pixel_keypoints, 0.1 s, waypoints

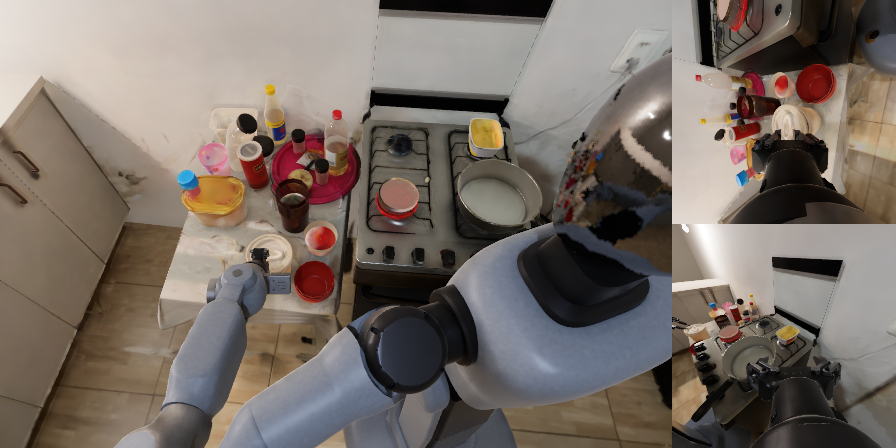R 616 -173 965, -54 -20 81, 74 -58 35, 102. L -179 86 1053, 1 -15 99, -2 99 15, 27. Camera 1113, 0 -52 -85

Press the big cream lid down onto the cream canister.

L423539506432554502433522511
